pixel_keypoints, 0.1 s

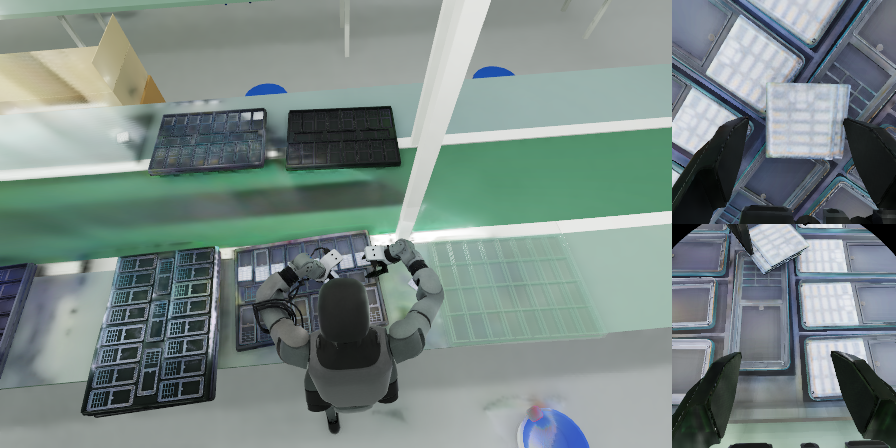R 110 156 1204, -68 45 58, -13 -85 51, 65. L -30 187 1203, 26 27 93, 67 64 -38, 67. Camera 1161, -3 -50 -87

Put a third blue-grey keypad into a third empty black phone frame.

R555544500532582498528546502 L481570499501591497484563501
